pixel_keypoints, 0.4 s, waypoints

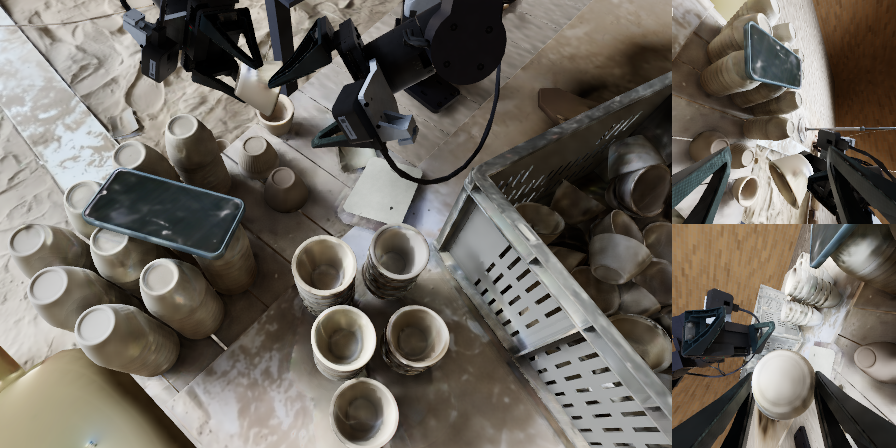R -113 -185 529, 64 75 -17, -39 50 77, 53. L -36 -123 459, -87 37 32, -49 -60 -63, 83. Camera 574, 0 -45 -89

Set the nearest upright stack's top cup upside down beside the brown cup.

R379244467458330560422379504 L557302378441382513522475417
